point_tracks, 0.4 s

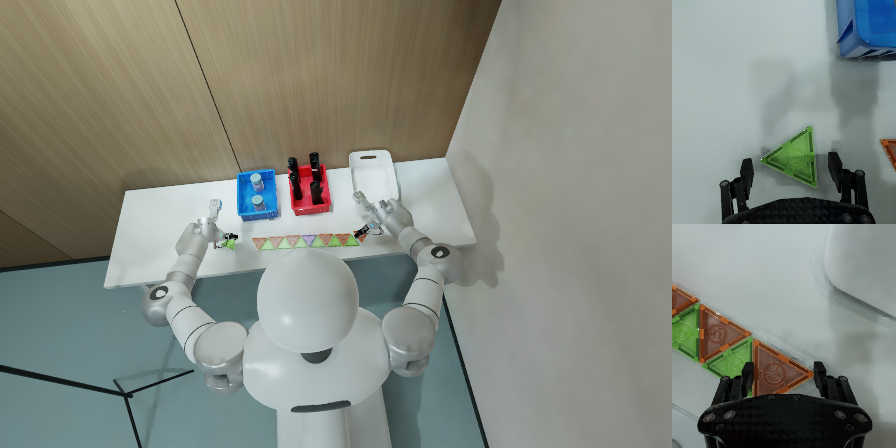R 120 38 1558, -21 31 93, 84 -43 33, 59. L -477 64 1537, -4 17 99, 99 -13 6, 71. Camera 1385, -2 -52 -85
0: (371.8, 224.2, 1.447)
1: (356.0, 236.6, 1.545)
2: (370.7, 228.7, 1.571)
10: (217.7, 235.1, 1.419)
11: (236.3, 237.6, 1.540)
12: (215.0, 240.3, 1.534)

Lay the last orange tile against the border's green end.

0: (371.1, 224.7, 1.452)
1: (355.8, 236.8, 1.551)
2: (369.6, 229.4, 1.576)
10: (217.4, 236.1, 1.424)
11: (236.0, 238.4, 1.545)
12: (214.8, 241.1, 1.539)
